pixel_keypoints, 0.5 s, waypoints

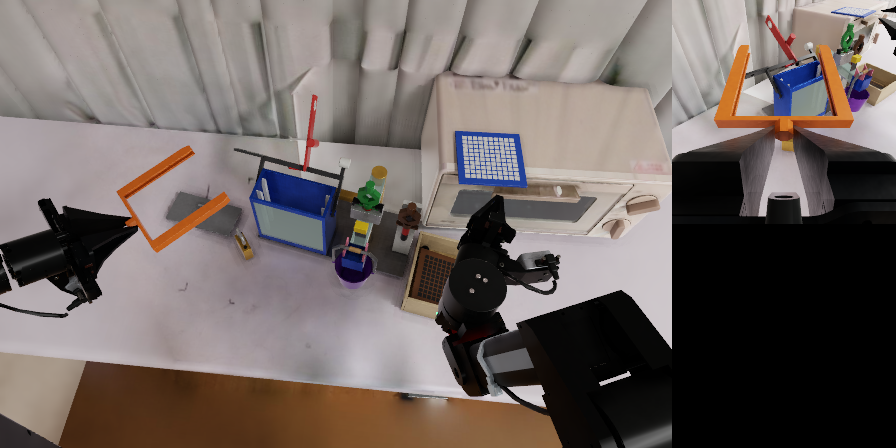R 227 -27 713, 40 -79 46, 1 -50 -86, 17. L -288 3 685, 76 -33 57, 60 70 -39, 15. Camera 822, 0 -48 -87

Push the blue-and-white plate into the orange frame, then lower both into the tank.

R632542529651451523657433530 L197551500296511504289496496
